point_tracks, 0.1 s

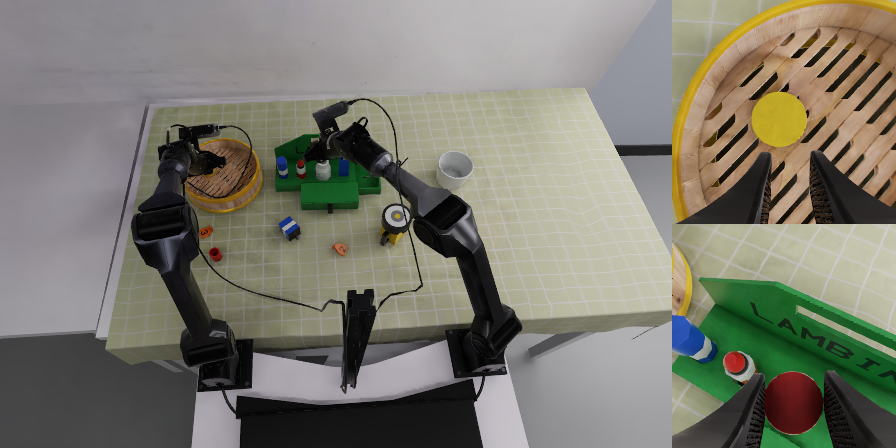R -40 -197 1068, -34 -10 94, 86 -44 26, 31. L -359 -154 1112, -6 -1 100, 99 -12 5, 20. Camera 991, 0 -48 -88
0: (336.4, 145.0, 0.956)
1: (312.4, 152.7, 1.061)
2: (329.2, 145.1, 1.075)
10: (191.1, 161.2, 0.992)
11: (211.6, 166.9, 1.113)
12: (196.9, 168.5, 1.111)

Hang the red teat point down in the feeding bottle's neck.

0: (336.9, 144.4, 0.956)
1: (318.0, 149.1, 1.065)
2: (324.6, 146.1, 1.071)
10: (189.6, 160.2, 0.995)
11: (209.5, 165.2, 1.116)
12: (194.8, 166.6, 1.114)
